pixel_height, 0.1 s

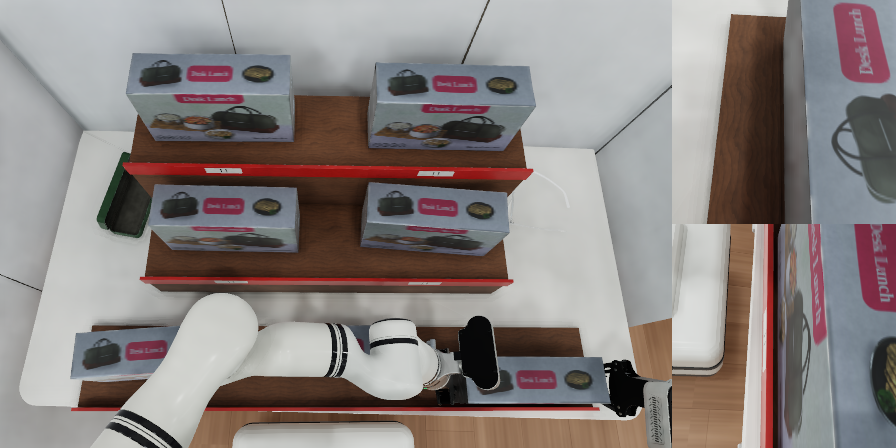R 489 863 28, -31 93 20, -1 -21 98, 23. L 229 865 33, 43 90 -6, 0 -6 -100, 24. Camera 955, 3 94 35, 100 -3 0

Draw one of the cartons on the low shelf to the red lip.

R589385095500500503501 L457383096500500496499
